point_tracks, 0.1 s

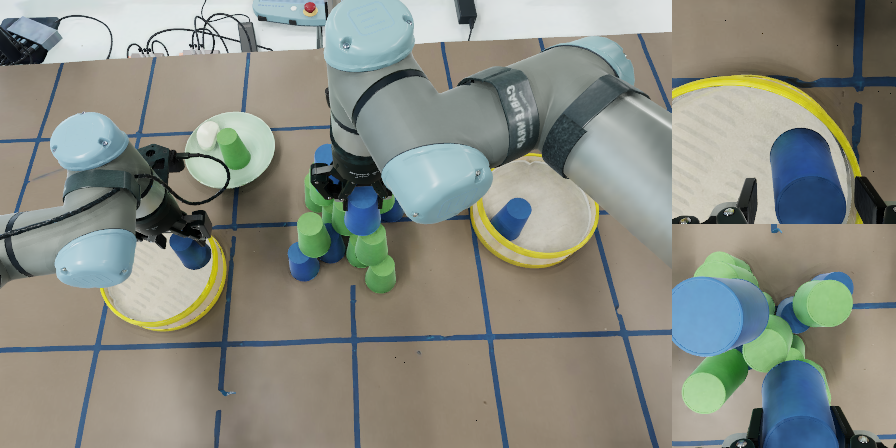R 40 -34 645, 5 40 91, 100 -4 -4, 48. L -277 32 783, 5 41 91, 100 -4 -3, 68. Camera 813, -5 -40 -91
0: (363.1, 157.4, 0.535)
1: (340.2, 202.3, 0.646)
2: (385.5, 200.2, 0.644)
10: (154.5, 213.3, 0.673)
11: (207.1, 240.7, 0.781)
12: (159.0, 242.7, 0.784)

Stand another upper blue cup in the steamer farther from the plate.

0: (398.3, 147.2, 0.518)
1: (382.1, 194.4, 0.628)
2: (401.5, 193.5, 0.627)
10: (145.4, 181.7, 0.628)
11: (202.5, 215.1, 0.736)
12: (151.5, 217.4, 0.739)
